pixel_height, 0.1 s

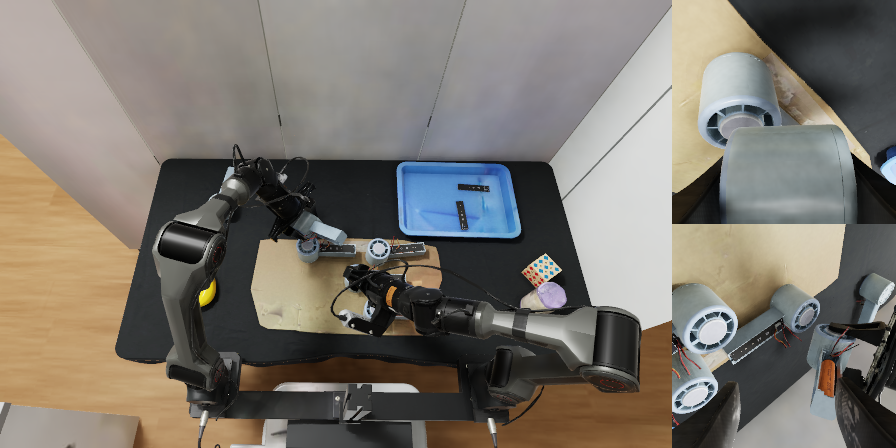R 50 828 300, -47 70 54, -78 -62 12, 52. L -74 905 462, 45 89 -12, 56 -17 81, 56. Camera 1013, 0 89 46, 100 0 0

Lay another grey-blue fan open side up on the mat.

R360277185500500500501 L312235121485481491459
